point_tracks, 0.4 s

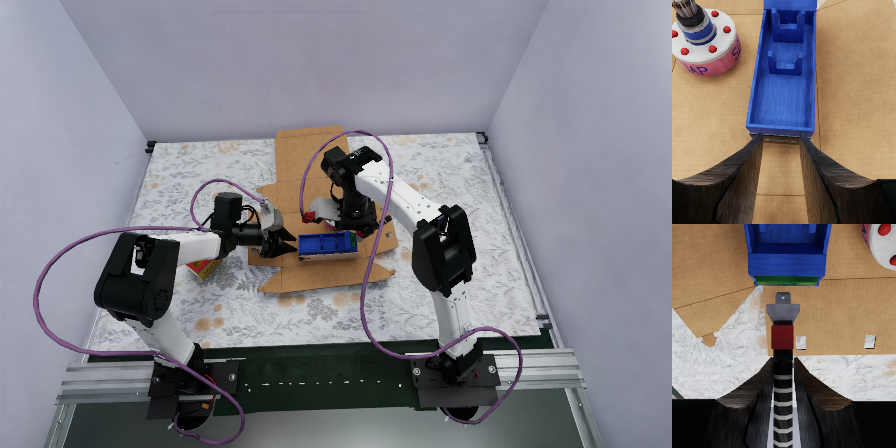R 81 13 930, 1 54 84, -7 -84 54, 15. L -115 51 968, 94 5 34, 14 85 -51, 29. Camera 913, -1 -53 -85
0: (370.8, 201.3, 0.829)
1: (368.3, 234.7, 0.921)
2: (366.7, 223.3, 0.939)
10: (247.1, 241.7, 0.927)
11: (293.7, 251.2, 0.955)
12: (292.2, 235.3, 0.980)

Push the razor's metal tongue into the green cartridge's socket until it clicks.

0: (369.0, 201.3, 0.829)
1: (365.9, 231.6, 0.926)
2: (365.1, 225.0, 0.936)
10: (248.7, 242.1, 0.931)
11: (294.9, 251.4, 0.962)
12: (293.2, 235.7, 0.987)
